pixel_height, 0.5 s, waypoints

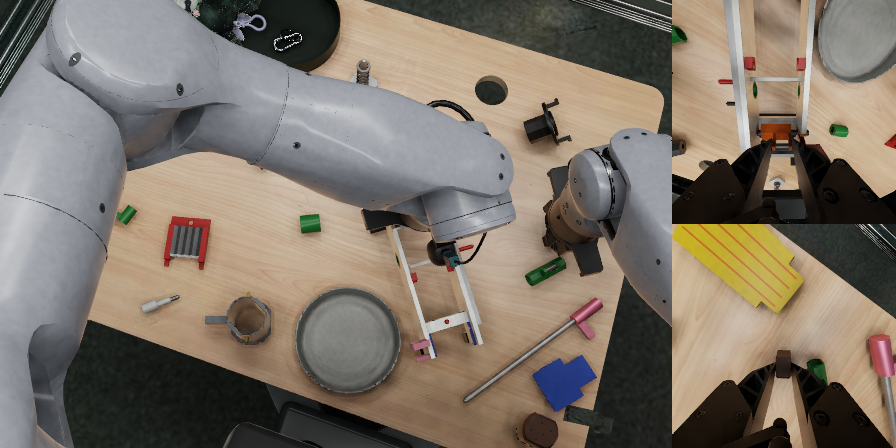R 299 922 256, -1 100 0, 22 0 -98, 15. L 91 834 274, -7 97 22, -95 0 -30, 23. Camera 937, 0 96 29, 100 0 0

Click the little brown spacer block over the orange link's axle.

R553238016500500500485 L406207096500500500477
